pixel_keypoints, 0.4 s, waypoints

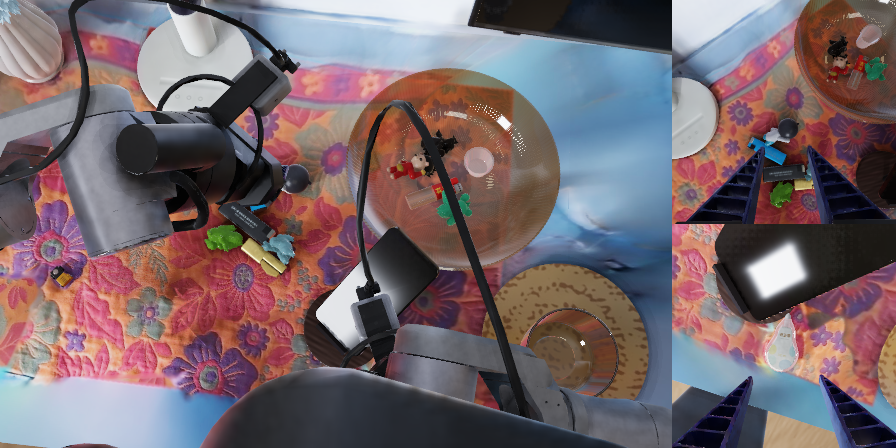R 67 196 784, -4 15 99, 95 -29 8, 68. L -76 -78 773, 37 -16 91, 73 66 -18, 45. Camera 878, 0 -26 -97

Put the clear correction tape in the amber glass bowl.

R566778504518778504586743503 L377411500456427499412369500
